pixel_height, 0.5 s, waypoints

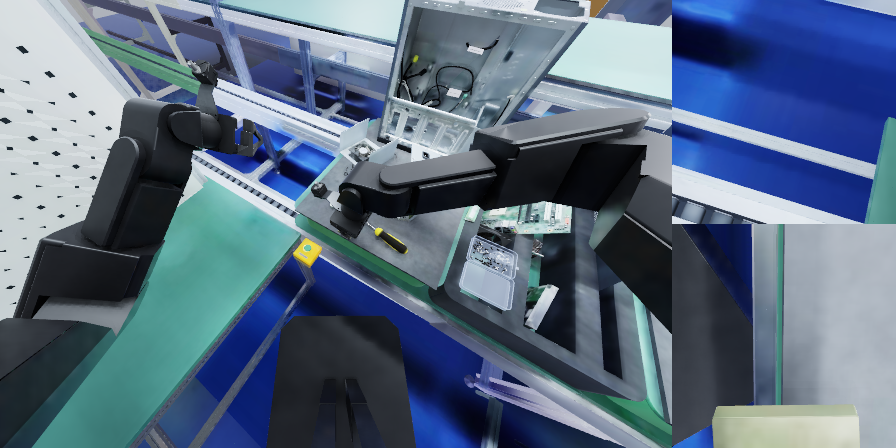R 36 418 235, -5 100 6, 53 -2 85, 41. L -220 273 394, 20 64 74, 96 0 -26, 93. Base. Camera 485, 0 86 51, 100 0 0

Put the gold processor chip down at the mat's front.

R325205043498471501481 L241137211501500500501 B500500501
